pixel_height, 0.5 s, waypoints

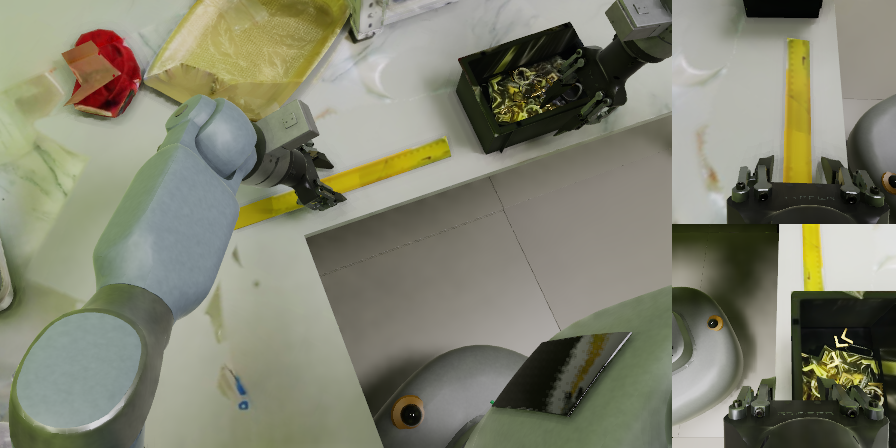R 311 914 462, -37 92 -13, -35 0 94, 45. L -1 966 383, 46 87 18, 35 1 -94, 53. Camera 978, 0 95 31, 100 0 0

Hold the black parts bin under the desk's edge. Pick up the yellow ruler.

R583092126500500500501 L320181069500500500501
